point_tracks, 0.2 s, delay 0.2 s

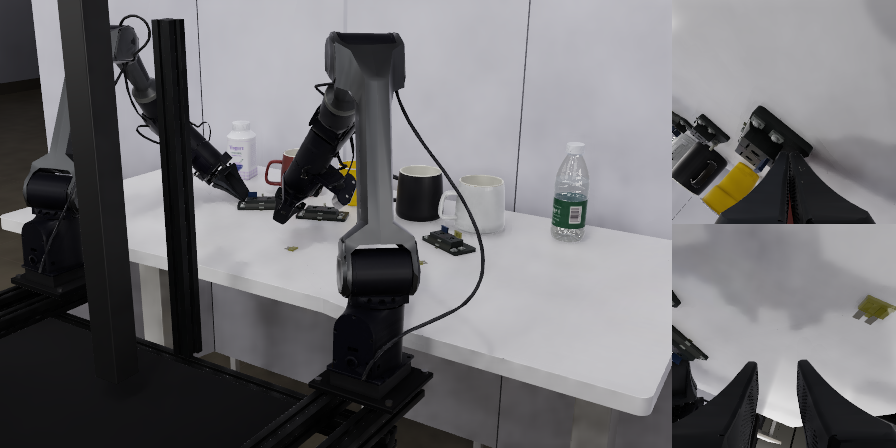R -93 -23 1466, -43 64 64, -26 59 -76, 26. L -192 -62 1686, 71 69 10, -37 26 89, 0. Camera 500, 0 -95 -32
0: (311.1, 165.1, 1.389)
1: (287.7, 203.8, 1.483)
2: (279.6, 218.8, 1.448)
10: (199.5, 152.6, 1.674)
11: (241.0, 195.2, 1.695)
12: (243.6, 192.3, 1.677)

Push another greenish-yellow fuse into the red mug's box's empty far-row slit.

0: (316.9, 165.1, 1.359)
1: (299.5, 217.1, 1.440)
2: (284.4, 225.5, 1.402)
10: (199.1, 151.9, 1.673)
11: (241.4, 193.7, 1.695)
12: (244.0, 190.9, 1.677)
